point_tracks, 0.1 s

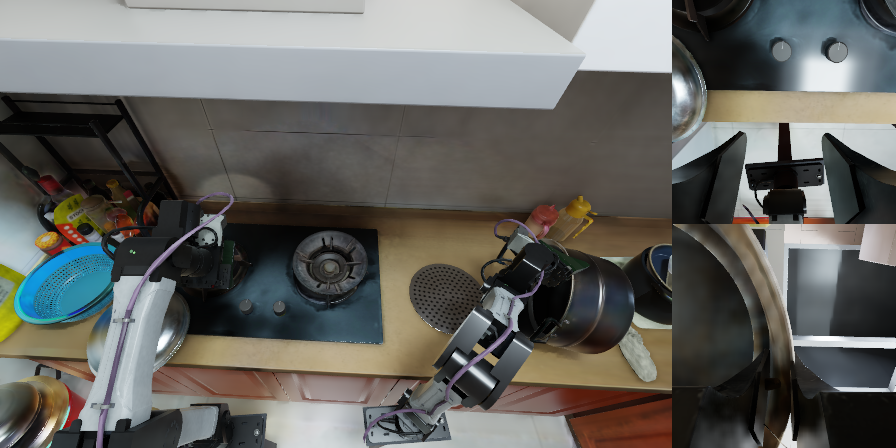R 595 103 697, 92 -28 27, 2 -66 -75, 15. L -277 132 660, 1 20 98, 100 4 -2, 61. Camera 873, 1 -65 -76
0: (543.5, 282.4, 0.664)
1: (574.1, 269.7, 0.710)
2: (583.6, 261.8, 0.684)
10: (190.1, 280.3, 0.542)
11: (234.1, 281.4, 0.659)
12: (199.5, 279.9, 0.661)

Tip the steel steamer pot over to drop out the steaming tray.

0: (552.9, 281.3, 0.658)
1: (579.3, 268.8, 0.711)
2: (585.9, 264.7, 0.696)
10: (190.1, 280.3, 0.543)
11: (234.4, 281.4, 0.659)
12: (199.3, 279.9, 0.661)
